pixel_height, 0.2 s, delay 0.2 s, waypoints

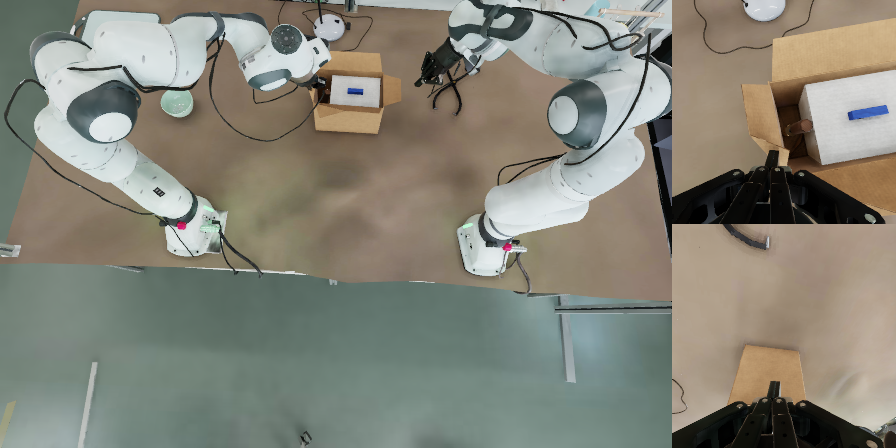R 290 994 760, -48 87 -11, 20 -2 -98, 0. L -80 972 731, 9 93 34, 97 -1 -25, 0. Camera 1201, 1 97 26, 100 -1 0

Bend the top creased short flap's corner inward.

R419083207500500501501 L313084221502502500499
